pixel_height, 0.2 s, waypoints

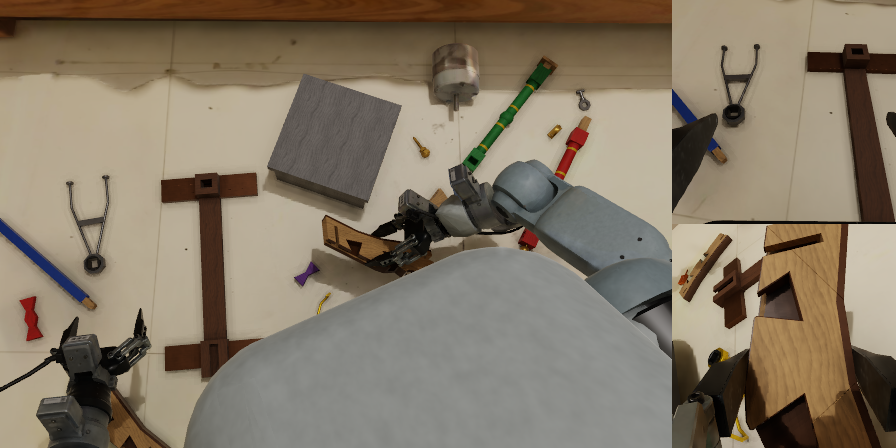R 64 1070 187, -81 54 -23, 10 51 85, 63. L -368 966 65, -11 58 81, 99 0 13, 101. Camera 1203, 0 98 22, 100 0 0

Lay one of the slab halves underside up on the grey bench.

R361242152486506512459
